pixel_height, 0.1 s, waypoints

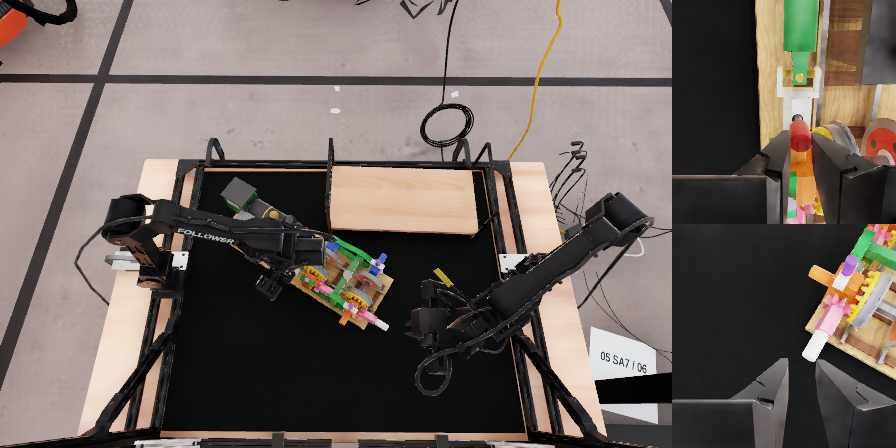R 148 876 151, -64 76 5, 2 -5 100, 14. L -116 947 312, 8 99 14, 54 -16 83, 10. Camera 1043, -1 91 41, 100 1 0

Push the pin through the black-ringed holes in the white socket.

R409329166500500499499 L293268090500500500490
